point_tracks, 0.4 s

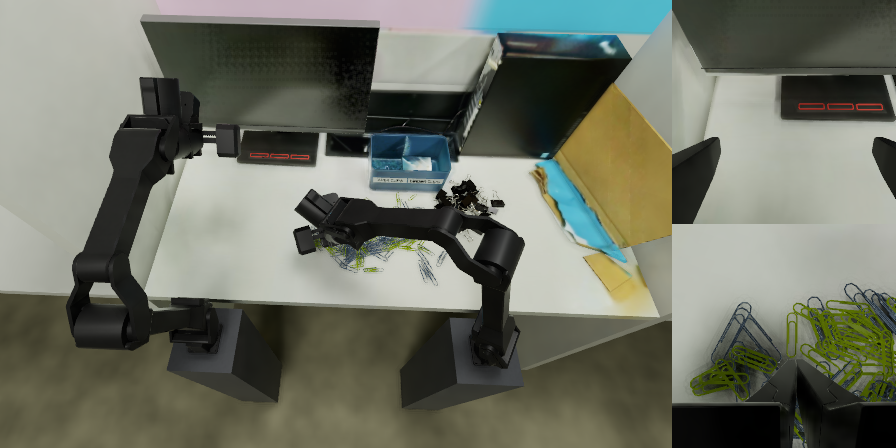R -12 22 906, -15 5 99, 95 -27 16, 0. L -277 -182 765, 1 -30 95, 100 4 0, 86. Camera 830, 0 -51 -86
0: (338.6, 231.4, 0.787)
1: (327.3, 233.8, 0.904)
2: (334.9, 231.6, 0.907)
10: (180.0, 142.0, 0.651)
11: (229.2, 138.2, 0.765)
12: (178.9, 136.1, 0.765)

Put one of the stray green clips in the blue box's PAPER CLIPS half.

0: (335.3, 225.0, 0.810)
1: (324.6, 228.0, 0.927)
2: (332.0, 225.9, 0.930)
10: (180.0, 142.0, 0.651)
11: (229.3, 138.2, 0.765)
12: (179.0, 136.1, 0.765)
